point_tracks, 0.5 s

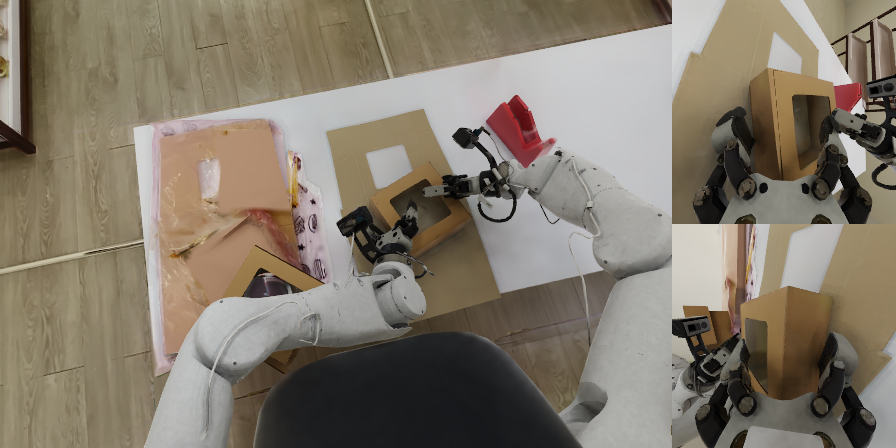R 218 -76 1011, -83 7 55, 54 -15 83, 98. L 128 -18 985, 11 -67 73, 68 -49 -55, 92. Camera 999, 0 -30 -95
0: (487.0, 184.0, 0.944)
1: (422.9, 192.7, 0.961)
2: (441.8, 188.0, 1.060)
10: (393.8, 255.4, 0.897)
11: (414.1, 202.6, 0.954)
12: (375.9, 228.3, 1.016)

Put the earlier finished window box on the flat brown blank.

0: (507.6, 167.0, 0.894)
1: (438.3, 176.2, 0.905)
2: (458.8, 172.8, 1.015)
10: (384.7, 253.2, 0.839)
11: (409.7, 195.0, 0.892)
12: (363.6, 227.1, 0.962)
